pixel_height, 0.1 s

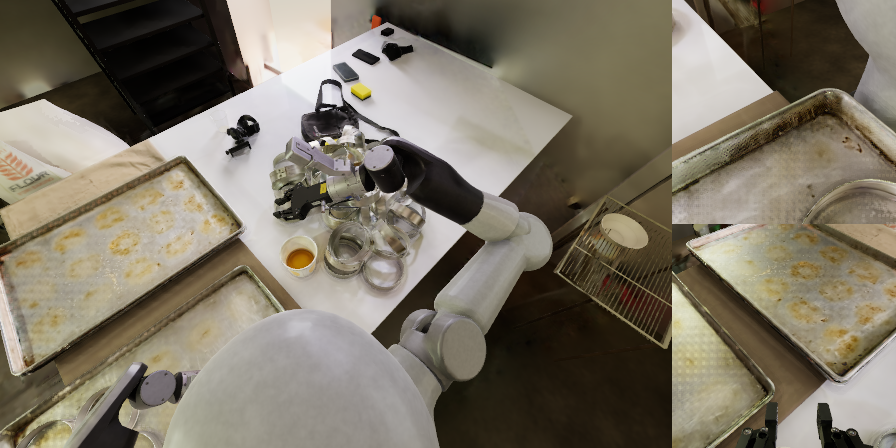R -127 523 367, -88 47 -1, -1 0 100, 29. L -170 789 33, 72 69 11, 15 0 -99, 6. Camera 807, 0 85 52, 100 0 0

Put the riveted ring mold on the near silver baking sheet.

R281207284500500500501 L268378016500500501510
